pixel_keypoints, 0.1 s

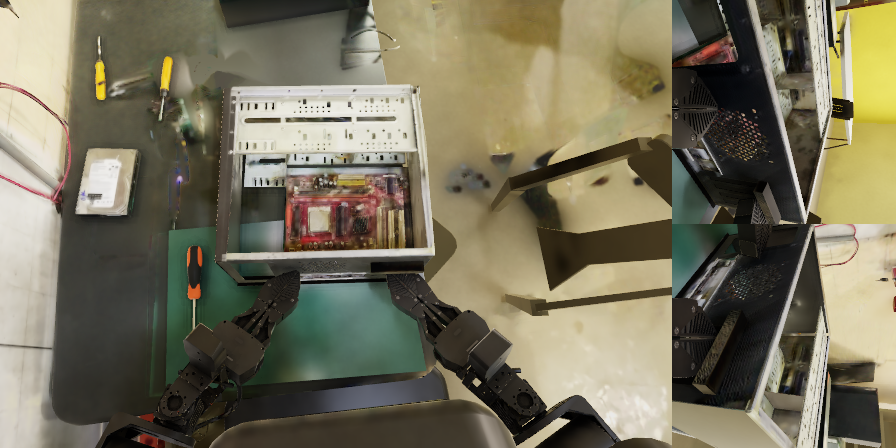R 95 88 726, -63 -60 50, 76 -62 22, 0. L -71 93 724, 52 -65 55, 84 51 -19, 0. Camera 817, 0 -32 -95

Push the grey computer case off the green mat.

R620650506559582504570567505 L414664499466583498456573498
